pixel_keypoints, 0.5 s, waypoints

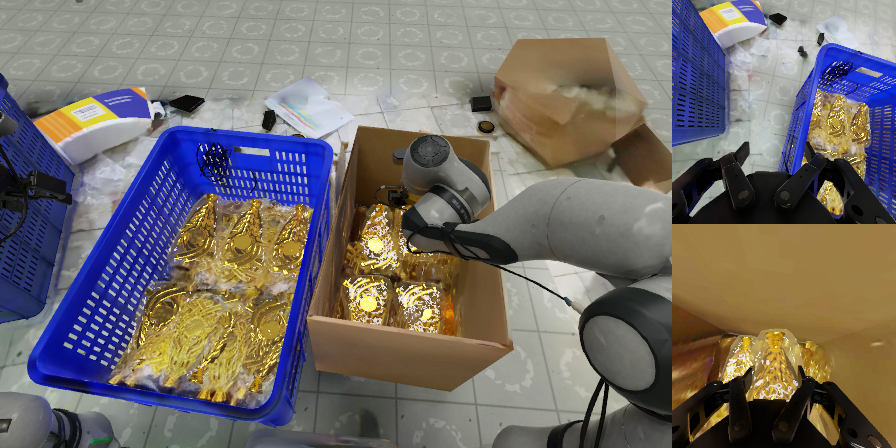R 210 -48 1000, 12 23 96, 99 1 -13, 71. L -542 -36 700, 8 26 96, 99 -15 -4, 89. Camera 1032, 0 -56 -83

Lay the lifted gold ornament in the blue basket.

R580410362563439375584438384 L212397534290437522239467513
